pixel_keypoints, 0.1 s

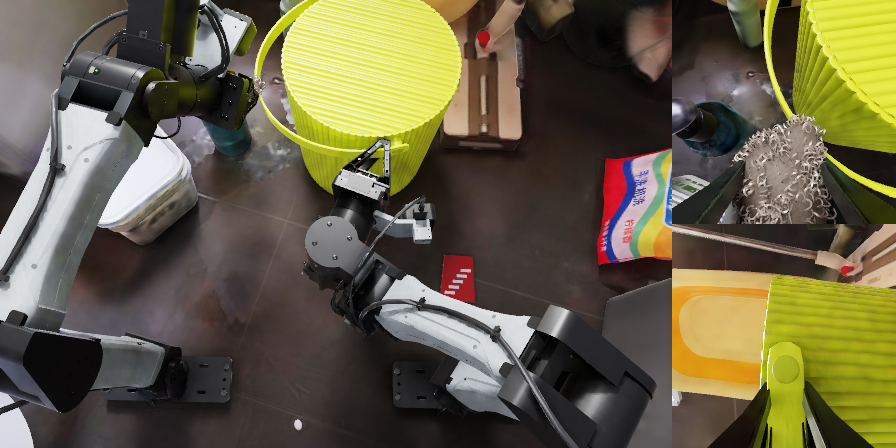R 63 -96 651, 41 -87 29, 8 35 93, 21. L -138 -182 667, 29 -24 93, 90 40 -17, 46. Camera 835, 0 -33 -94

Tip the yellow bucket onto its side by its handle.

R511509500546388515546399485 L294313449367293453325279445
